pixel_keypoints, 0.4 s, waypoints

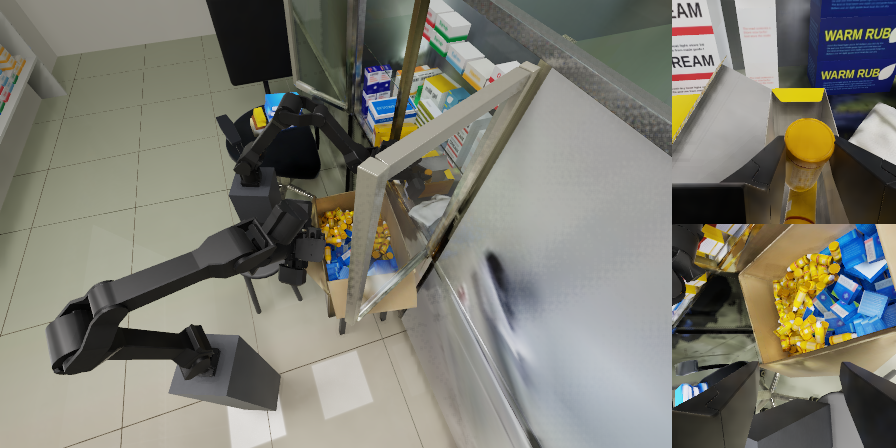R -63 33 730, 40 -9 91, -9 99 14, 43. L 295 -164 992, 93 2 36, 19 82 -54, 20. Camera 824, 0 -56 -83

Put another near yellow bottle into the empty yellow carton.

R446532500 L558421500593434497586417504
